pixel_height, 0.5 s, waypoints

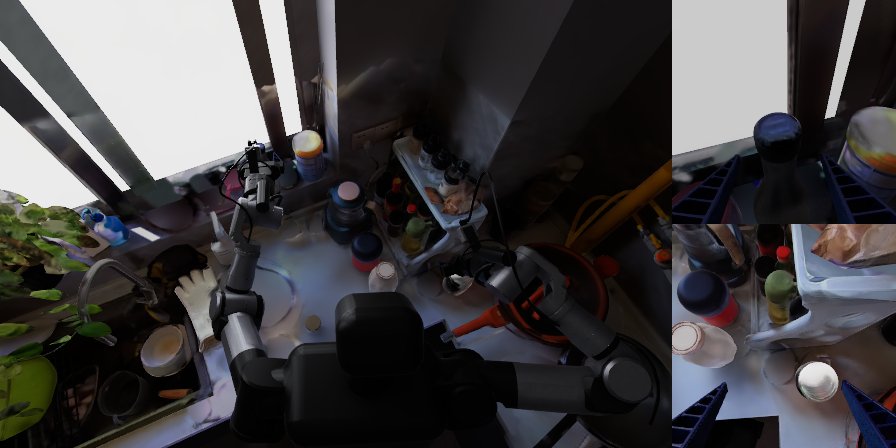R 326 1041 455, -19 81 56, 94 -1 35, 103. L -259 980 785, -10 26 96, 99 0 10, 75. Camera 1352, -2 88 48, 100 2 0

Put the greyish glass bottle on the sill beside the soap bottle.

L262155373500500500431
